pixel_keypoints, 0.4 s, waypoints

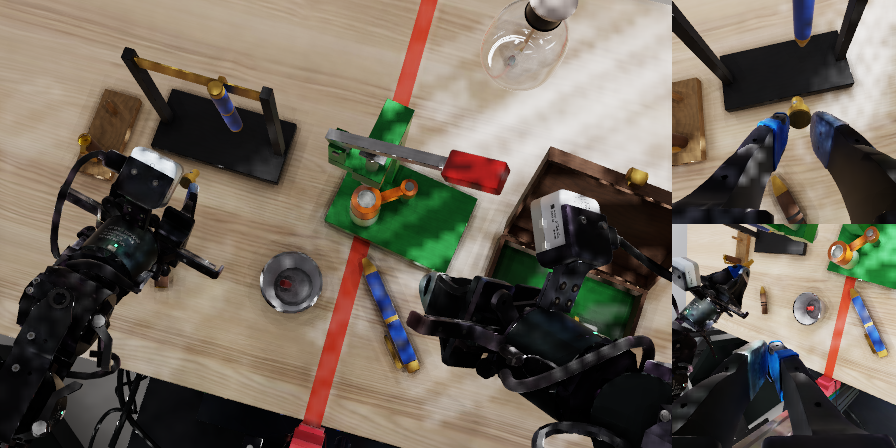R 70 45 532, -51 -31 80, 79 18 58, 0. L -155 -39 738, 31 -55 77, 88 47 -2, 14. Camera 818, 0 -22 -98

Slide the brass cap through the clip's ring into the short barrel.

R698651458592525483616522475 L210460477277392499259386499
